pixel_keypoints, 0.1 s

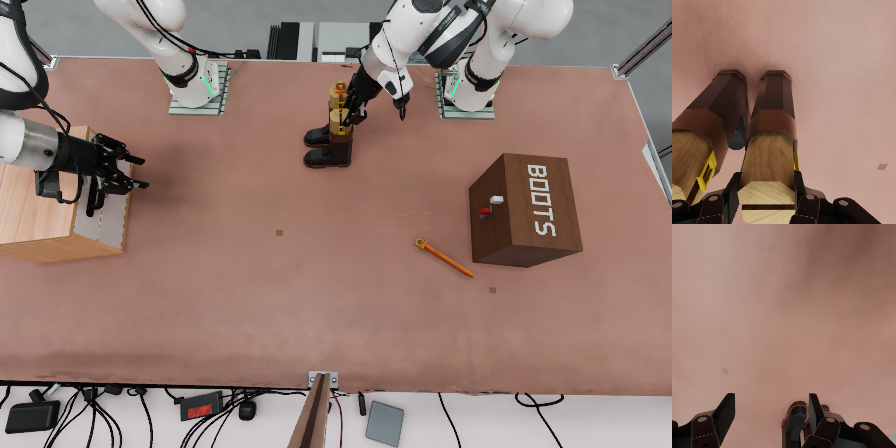R -480 -125 731, 44 11 89, -31 -91 27, 66. L 29 -309 843, -39 32 86, 4 94 -33, 46. Camera 936, 0 -32 -95

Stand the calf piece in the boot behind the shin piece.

R251402500311449499306401501 L531295500510346509510334493
